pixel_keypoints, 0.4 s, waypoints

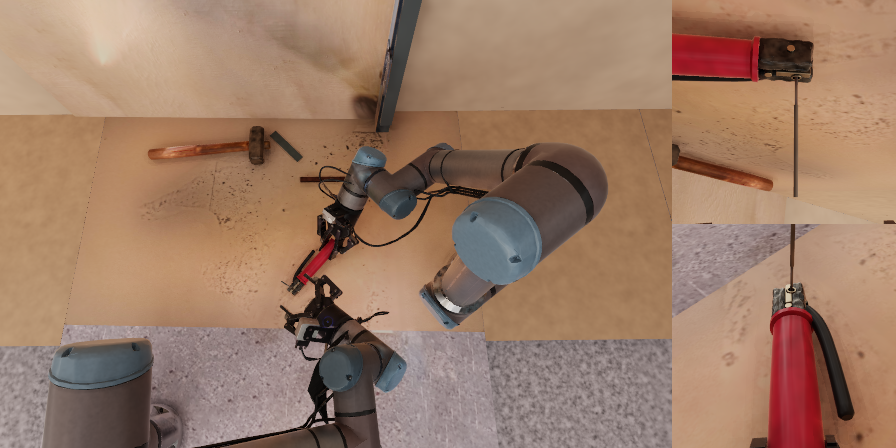R -23 78 1104, -35 78 52, -72 -58 38, 33. L -103 163 947, -69 -44 57, -61 78 -15, 87. Camera 1103, 0 -31 -95

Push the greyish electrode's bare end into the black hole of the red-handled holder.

R510494504495544509489537496 L492644497445627497473574497
